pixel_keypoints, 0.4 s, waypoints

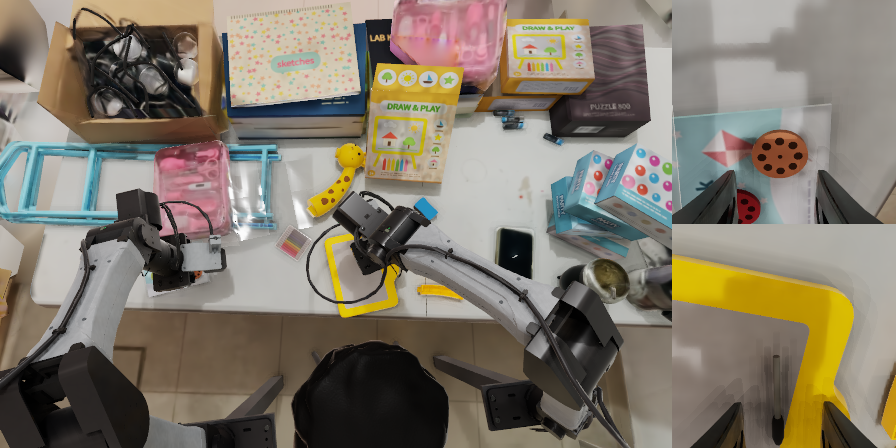R 84 62 761, -1 18 98, 91 -40 8, 39. L -310 95 757, 1 29 96, 20 94 -28, 40. Camera 789, 0 -25 -97

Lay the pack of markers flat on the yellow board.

R570513441538529448565505454 L337543440371572456362537449
